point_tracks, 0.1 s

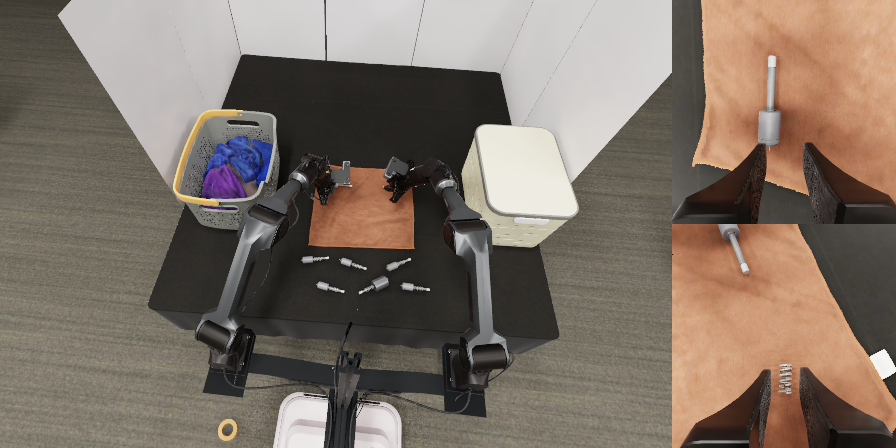R 183 -135 1246, -48 9 87, 44 -84 33, 21. L -23 -131 1239, 18 15 97, -2 99 -15, 29. Camera 1031, 0 -52 -85
0: (412.2, 177.7, 1.142)
1: (386.7, 189.7, 1.239)
2: (391.4, 180.1, 1.253)
10: (321.6, 176.0, 1.122)
11: (329.0, 192.7, 1.235)
12: (329.3, 178.9, 1.243)

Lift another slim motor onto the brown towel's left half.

0: (412.4, 179.5, 1.101)
1: (387.6, 193.8, 1.201)
2: (391.6, 180.7, 1.214)
10: (315.9, 185.8, 1.075)
11: (325.7, 206.3, 1.182)
12: (325.4, 190.0, 1.196)
